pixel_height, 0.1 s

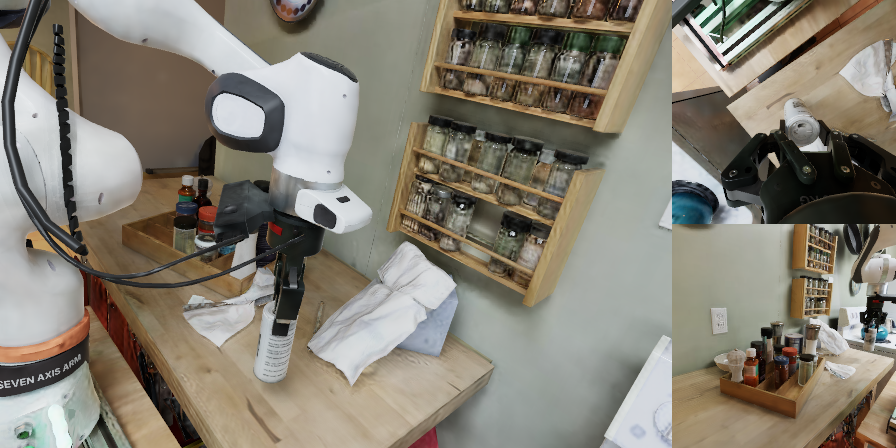R -17 358 505, -4 100 0, -15 0 99, 52. Camera 520, 7 37 92, 98 -18 0

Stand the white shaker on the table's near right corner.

R277331137500500501460
